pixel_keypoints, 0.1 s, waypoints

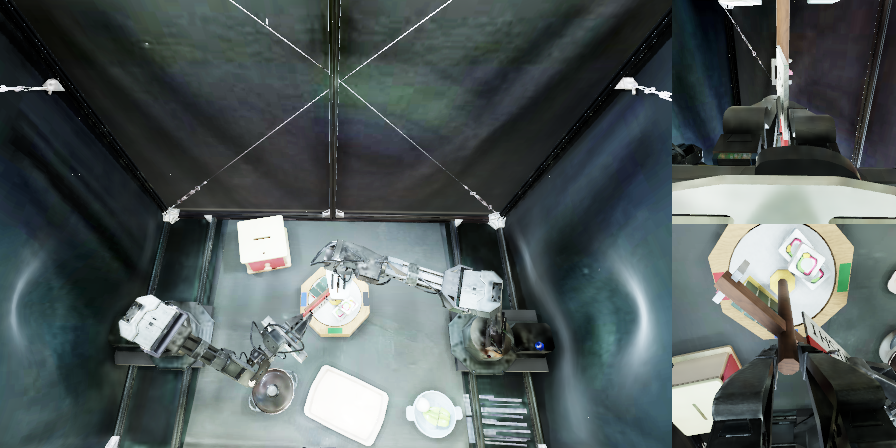R 0 157 1048, -1 44 90, -3 90 -44, 15. L -83 260 1063, 68 -64 35, -73 -62 29, 3. Camera 1247, 1 -44 -90

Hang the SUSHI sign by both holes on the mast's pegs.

R501564500500580497500590503 L438684504468633503471638506
